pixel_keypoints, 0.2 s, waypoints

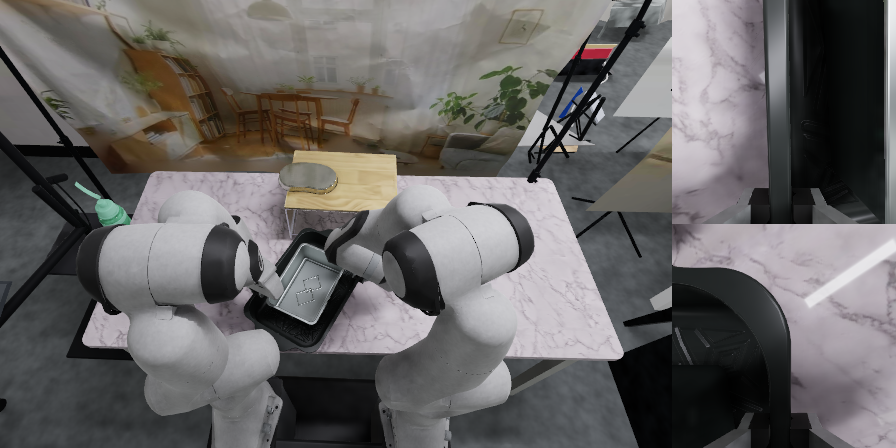R 70 161 1136, -27 61 75, 85 52 -11, 10. L -230 199 1111, 13 72 68, 84 29 -46, 11. Camera 1122, 0 -57 -82

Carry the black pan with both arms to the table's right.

R552552493534582493539587494 L424565496437605499433602494
